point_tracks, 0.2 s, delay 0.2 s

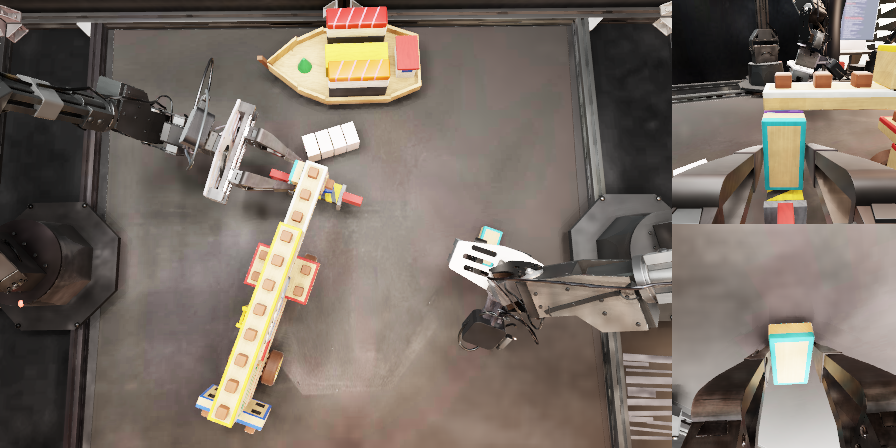R 246 50 678, 9 -12 99, -94 -33 5, 30. L -65 -75 618, 95 32 -3, -33 94 -11, 30. Camera 697, 0 -13 -99
0: (509.9, 271.9, 0.560)
1: (501.1, 260.0, 0.677)
2: (471.5, 249.7, 0.679)
10: (216.8, 147.8, 0.622)
11: (286.5, 189.2, 0.615)
12: (297.9, 157.8, 0.621)

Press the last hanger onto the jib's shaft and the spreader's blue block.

0: (526.2, 261.8, 0.524)
1: (492.5, 253.9, 0.644)
2: (481.2, 248.3, 0.643)
10: (217.0, 147.7, 0.622)
11: (290.0, 179.8, 0.617)
12: (294.6, 167.4, 0.619)
